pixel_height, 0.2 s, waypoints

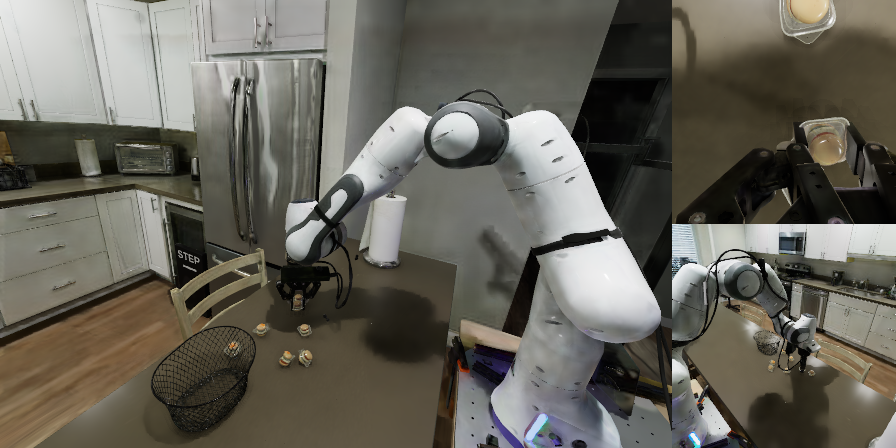R -81 541 724, -1 100 0, -98 -1 -21, 31. Camera 575, 3 34 94, 100 -8 0

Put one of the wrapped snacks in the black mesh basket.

R286301099500502499500
